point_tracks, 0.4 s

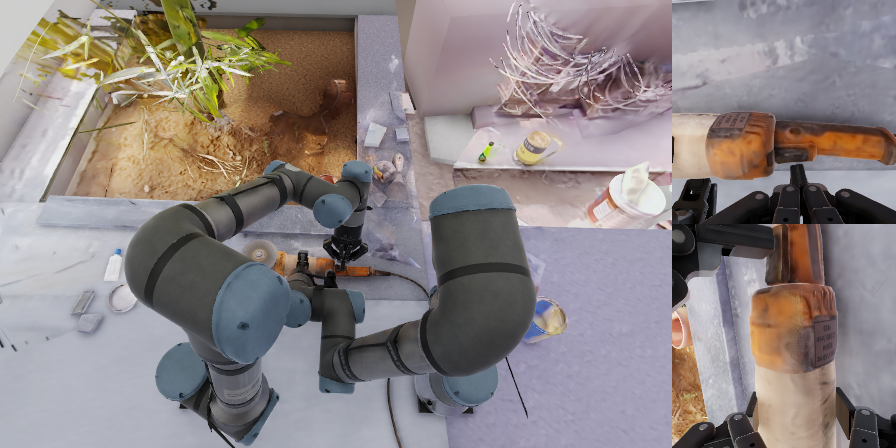R -98 131 1057, -2 -18 98, -10 98 17, 65. L 19 121 1024, -10 80 59, 99 10 4, 2. Camera 1026, 2 -49 -87
0: (300.4, 280.8, 0.938)
1: (304.6, 253.9, 1.049)
2: (302.3, 280.9, 1.064)
10: (347.6, 233.0, 0.953)
11: (346.2, 265.7, 1.024)
12: (338.9, 265.0, 1.024)

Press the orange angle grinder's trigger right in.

0: (299.8, 281.1, 0.939)
1: (304.5, 252.1, 1.049)
2: (302.1, 282.9, 1.066)
10: (344.3, 224.6, 0.934)
11: (347.3, 258.8, 1.006)
12: (331.7, 257.2, 1.004)
